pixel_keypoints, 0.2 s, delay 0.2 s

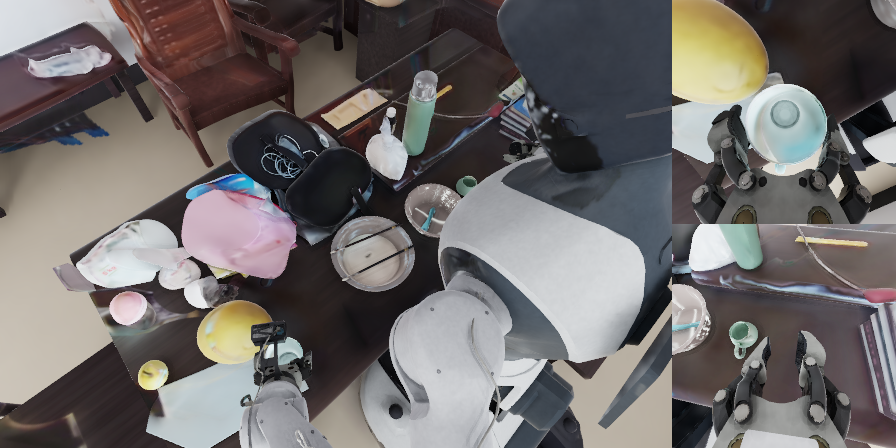R 536 -219 1107, -67 -23 71, 64 -67 38, 35. L -115 305 811, -9 -8 99, 99 -13 8, 101. Camera 982, 0 -50 -87

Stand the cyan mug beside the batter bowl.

R714401500668402502675388498 L463695542486660532447663541
